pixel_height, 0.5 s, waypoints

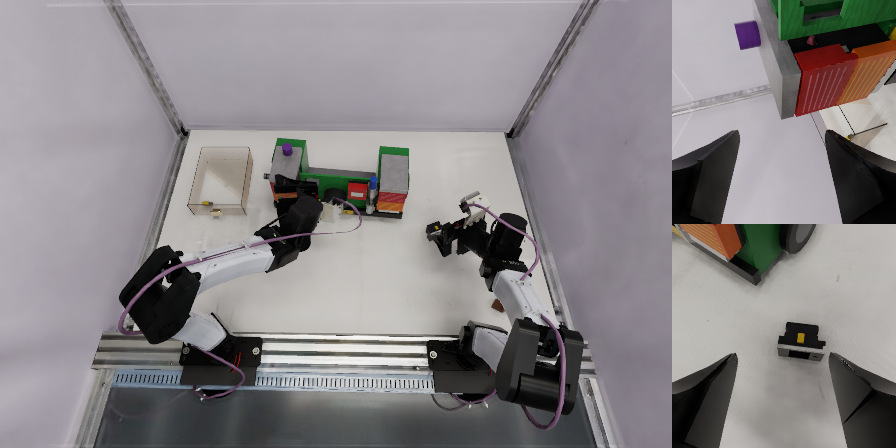R 290 851 471, -46 40 79, 87 2 50, 78. L -138 765 538, -10 29 95, 1 96 -29, 72. Camera 956, 0 87 50, 100 1 0

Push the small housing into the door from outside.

R447235059505516498501 L242194184454496529499
